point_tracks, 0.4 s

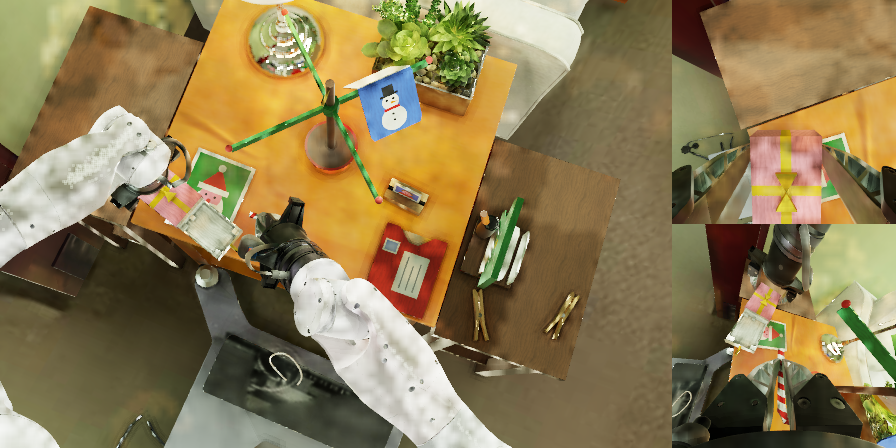R -114 -5 1178, -43 -40 81, 34 -90 -27, 8. L -333 -76 1302, -16 10 98, 62 -76 18, 72. Camera 1336, 0 -22 -98
0: (293.9, 253.5, 1.081)
1: (263.1, 229.0, 1.182)
2: (268.6, 213.4, 1.175)
10: (144.4, 169.9, 1.185)
11: (168.2, 162.4, 1.311)
12: (134.2, 201.0, 1.294)

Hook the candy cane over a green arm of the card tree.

0: (304.9, 259.1, 1.075)
1: (277.8, 229.0, 1.176)
2: (274.4, 219.2, 1.165)
10: (144.4, 169.9, 1.184)
11: (160.7, 170.9, 1.307)
12: (141.9, 192.1, 1.298)
